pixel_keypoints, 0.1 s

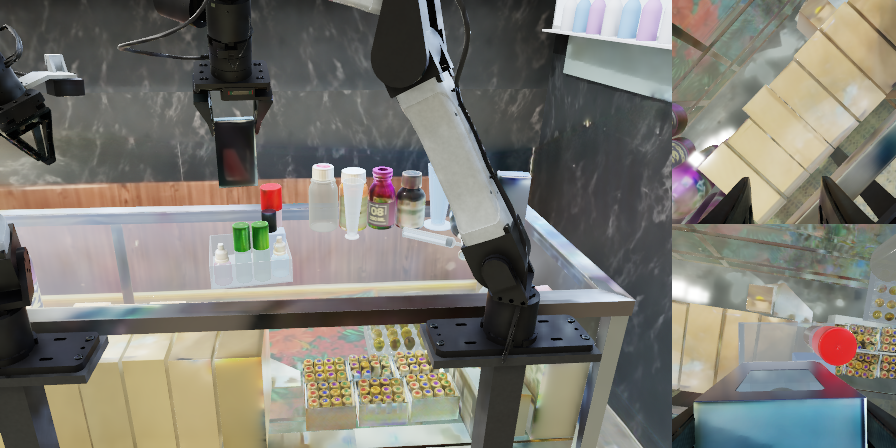R -153 -148 802, -9 72 69, 98 -7 21, 61. L -429 -104 779, 24 75 61, 74 27 -62, 33. Camera 409, 0 -92 -39

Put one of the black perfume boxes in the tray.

R387258509367365516418362513 L157281500215399502202389498
